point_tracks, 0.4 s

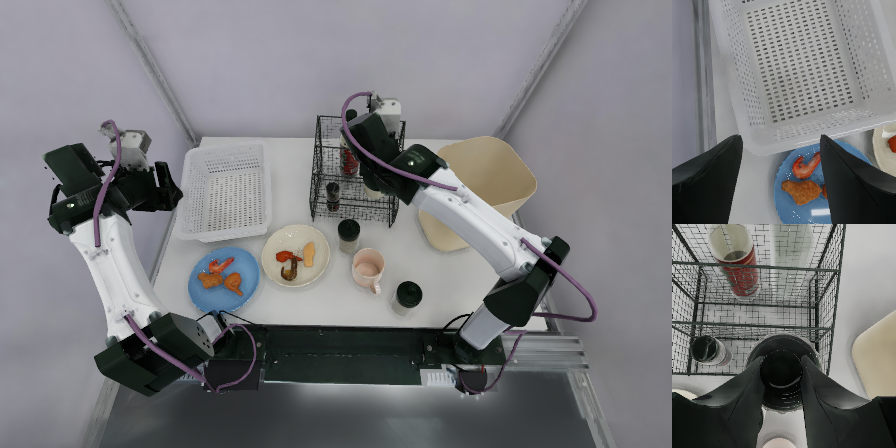R 96 -151 700, 11 -52 85, 99 4 -10, 24. L -389 -75 686, 8 -42 90, 100 7 -6, 56. Camera 837, -1 -51 -86
0: (377.5, 179.3, 0.598)
1: (367.5, 159.2, 0.702)
2: (386.4, 159.5, 0.698)
10: (129.5, 211.5, 0.578)
11: (182.3, 192.4, 0.684)
12: (150.4, 190.3, 0.688)

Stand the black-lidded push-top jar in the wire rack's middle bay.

0: (373.4, 153.1, 0.627)
1: (367.8, 134.4, 0.726)
2: (376.1, 134.7, 0.725)
10: (129.4, 211.5, 0.578)
11: (182.3, 192.4, 0.684)
12: (150.4, 190.3, 0.688)
